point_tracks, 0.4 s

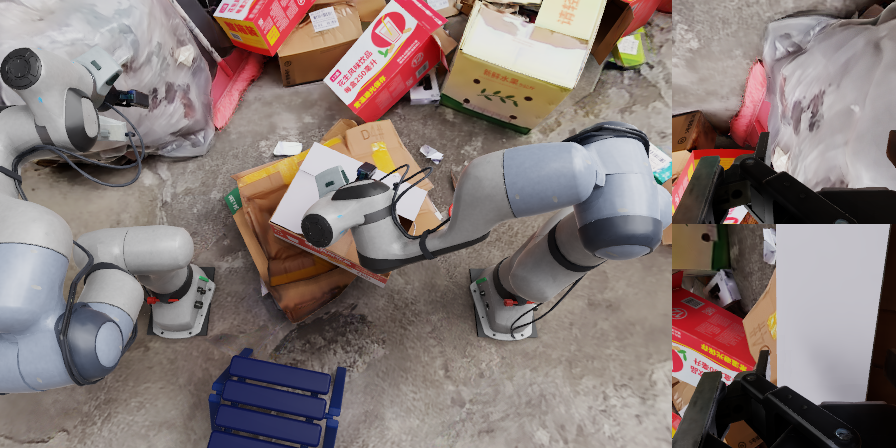R 77 -96 1072, 33 -32 89, -32 85 42, 87. L -509 -292 1010, 0 -12 99, -100 -2 0, 87. Camera 1228, 0 -38 -92
0: (352.0, 198.9, 0.965)
1: (373.2, 167.8, 1.049)
2: (358.8, 204.8, 1.094)
10: (99.2, 94.7, 0.891)
11: (105.1, 103.6, 1.010)
12: (149.2, 104.6, 1.010)

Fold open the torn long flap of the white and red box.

0: (359.9, 185.7, 0.964)
1: (379.4, 155.6, 1.049)
2: (365.0, 193.6, 1.093)
10: (99.2, 94.6, 0.891)
11: (104.9, 103.6, 1.009)
12: (149.3, 104.6, 1.010)
